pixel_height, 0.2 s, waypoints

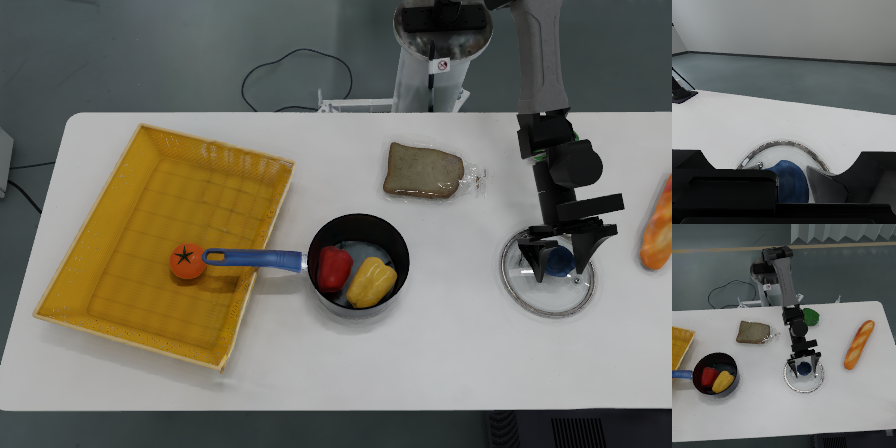R 397 815 269, 19 39 -90, -98 0 -21, 73. Camera 853, 0 91 41, 100 0 0

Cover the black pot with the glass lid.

R557272033501500501501
